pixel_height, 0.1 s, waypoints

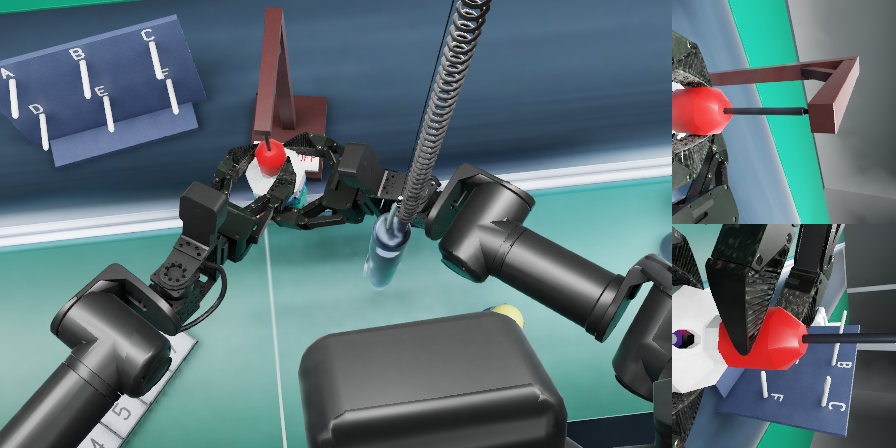R -105 1061 396, -89 34 31, 33 -1 94, 80. L -88 987 395, 42 34 84, 90 1 -44, 40. Camera 1217, 0 96 29, 100 0 0

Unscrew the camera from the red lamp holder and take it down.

R265173157500500500486 L273157229500473500487
